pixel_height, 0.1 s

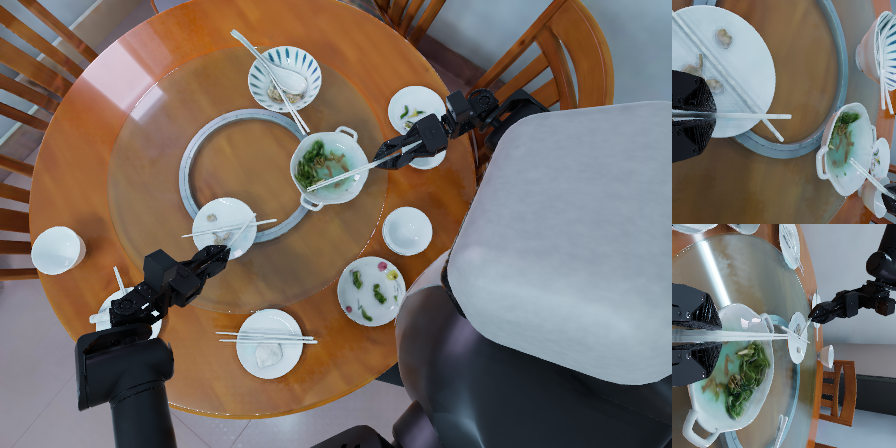R 104 732 291, -87 35 -34, -37 -2 93, 11. L -269 765 78, 44 68 58, 80 -2 -60, 4. Camera 855, 0 98 18, 100 0 0

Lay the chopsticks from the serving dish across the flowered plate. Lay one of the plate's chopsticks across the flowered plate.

R384186121496503506489 L246256086496511498496
